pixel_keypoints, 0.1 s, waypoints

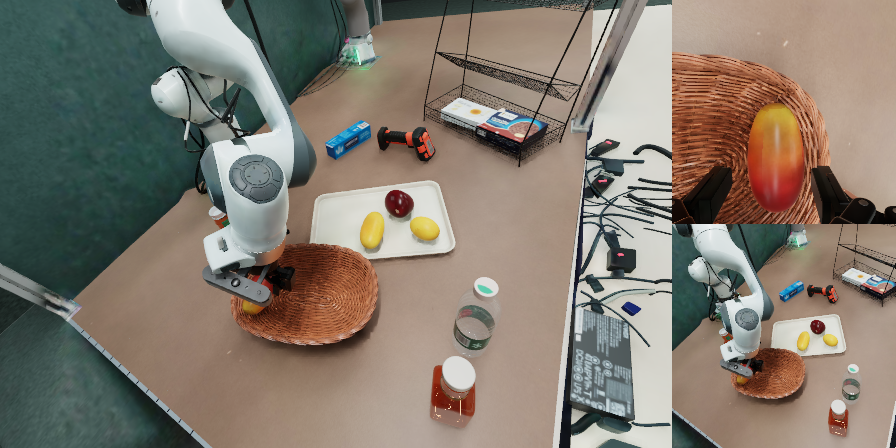R -173 138 670, -19 56 80, -94 -35 2, 68. Camera 635, -21 -65 -73

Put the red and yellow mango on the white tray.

R424563536443607531408587531
